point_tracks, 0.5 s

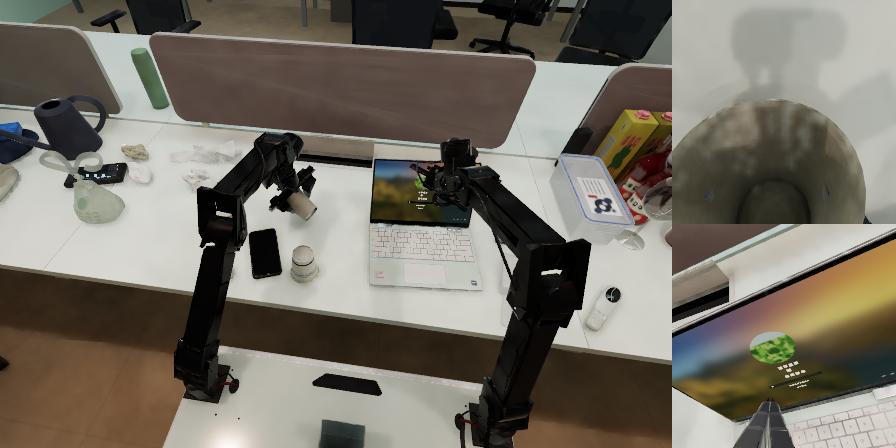R 254 -108 912, -2 -13 99, 88 47 8, 0. L -108 -61 1032, 18 52 83, 66 -69 29, 62. Camera 810, 0 -65 -76
0: (449.1, 183.0, 0.793)
1: (430.1, 180.7, 0.911)
2: (436.7, 184.4, 0.912)
10: (287.3, 177.9, 0.932)
11: (309.0, 194.3, 1.044)
12: (289.9, 213.0, 1.020)

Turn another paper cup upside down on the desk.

0: (449.0, 182.9, 0.793)
1: (430.1, 180.7, 0.911)
2: (436.7, 184.4, 0.912)
10: (282.8, 186.7, 0.962)
11: (307.3, 205.0, 1.064)
12: (289.9, 223.7, 1.036)
